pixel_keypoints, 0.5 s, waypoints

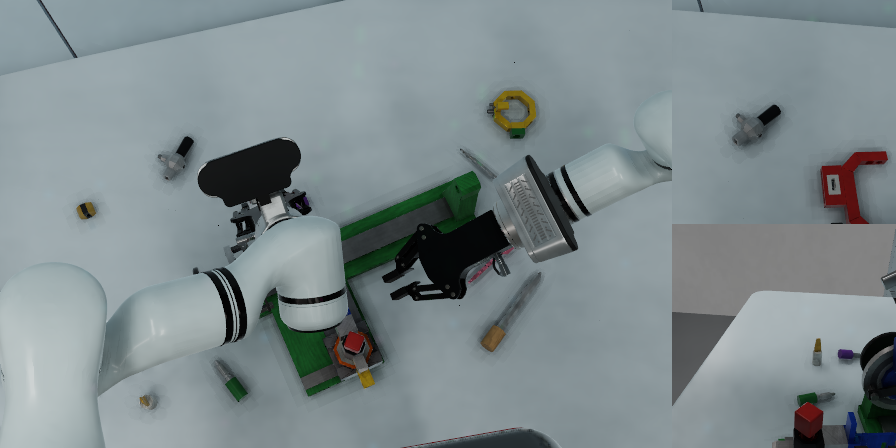R 69 67 933, -80 47 37, -39 -88 27, 14. L -84 -22 1002, -18 -21 96, 93 -35 10, 40. Camera 1063, 0 -27 -96

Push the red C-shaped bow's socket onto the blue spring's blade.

R654515500567607501556572499 L432477602445437591399463591
